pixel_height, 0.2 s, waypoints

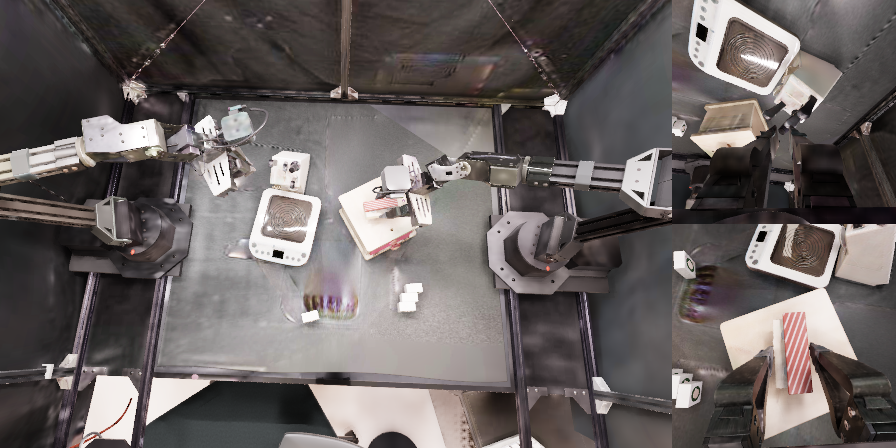R 103 849 292, -65 75 -11, -17 -1 98, 36. L -178 758 347, 48 86 16, -30 -1 95, 8. Camera 996, 0 96 28, 100 0 0

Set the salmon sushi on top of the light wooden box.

R383208136498501496485 L249167238500500500499
